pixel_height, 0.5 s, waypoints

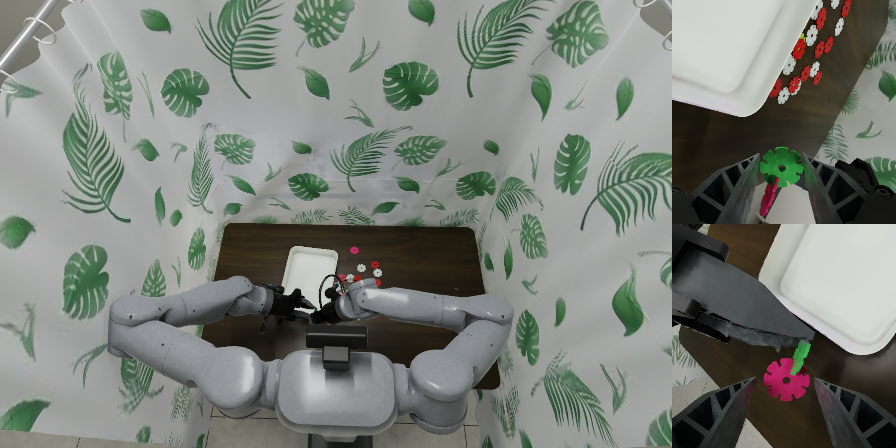R -77 1198 374, -58 82 2, 76 53 36, 41. L -90 1204 399, 82 58 -2, 53 -74 42, 31. Camera 1320, -1 85 52, 100 1 0

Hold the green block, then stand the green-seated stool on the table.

R329320138507499491499 L313313116508506500494
